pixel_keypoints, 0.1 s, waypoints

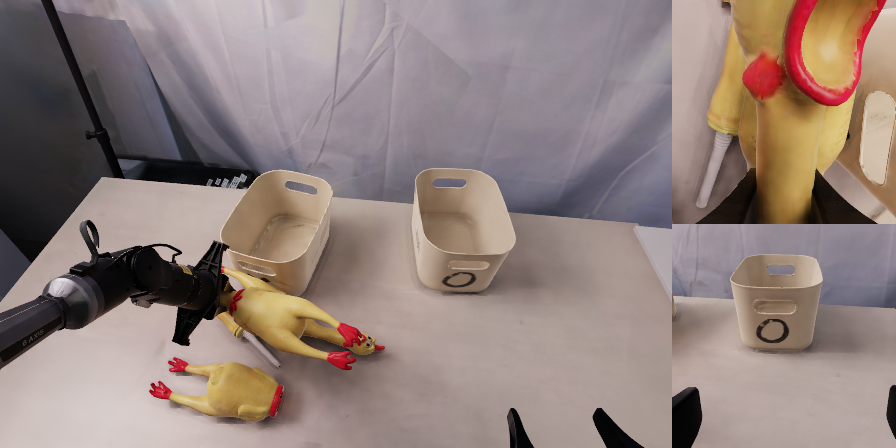R 276 246 503, 1 -55 83, 100 -1 -2, 100. L -191 127 697, 29 31 91, 32 -92 22, 22. Camera 727, 0 -68 -73

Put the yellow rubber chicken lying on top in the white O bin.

L344587492391597490387614497
